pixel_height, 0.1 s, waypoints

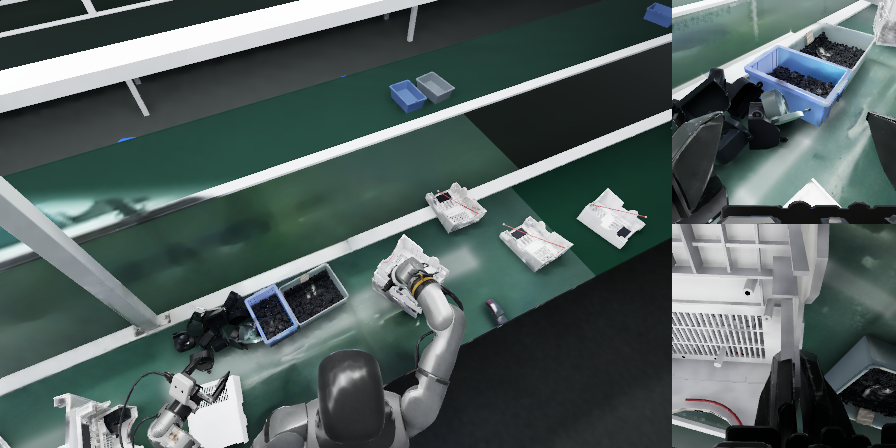R 152 1015 492, -16 95 28, -63 12 -76, 3. L -330 987 241, 42 25 87, 91 -2 -42, 82. Camera 1154, -1 82 57, 100 2 0

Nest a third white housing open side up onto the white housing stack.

R392282137500500500497 L213368167
